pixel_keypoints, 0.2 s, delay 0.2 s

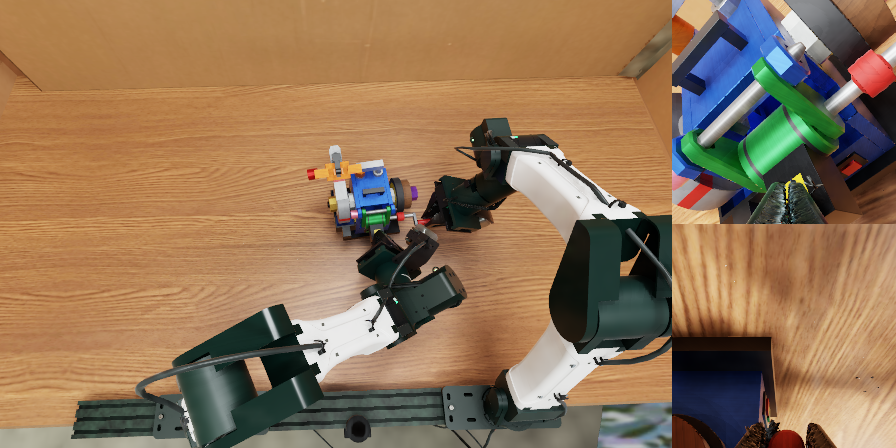R 185 -6 756, -50 38 78, 14 92 -36, 11. L 83 25 725, -13 -67 73, 73 43 53, 0. Camera 785, 1 -37 -93

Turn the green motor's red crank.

R640437482590470483593487486 L558595502548525504541519505
